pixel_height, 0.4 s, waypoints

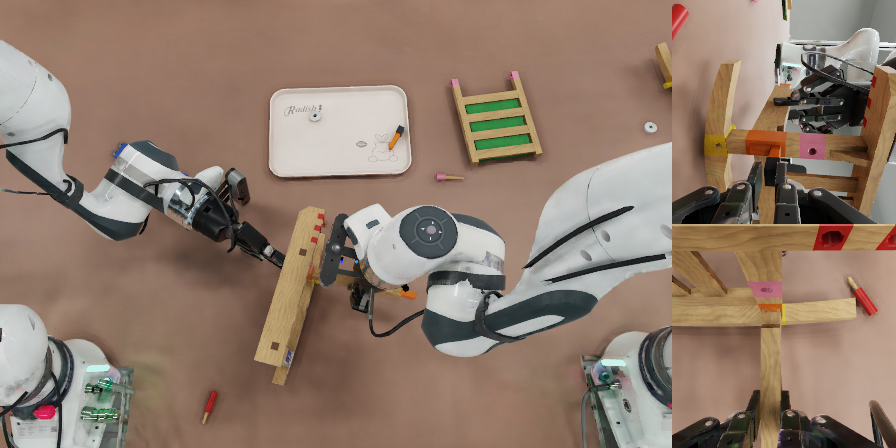R 17 954 240, -24 97 6, 23 -1 97, 16. L -131 947 282, 84 8 -53, 9 -100 -1, 12. Camera 1034, -2 94 35, 100 2 0

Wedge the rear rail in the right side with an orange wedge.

R356282080500500502484 L278259087500500500491
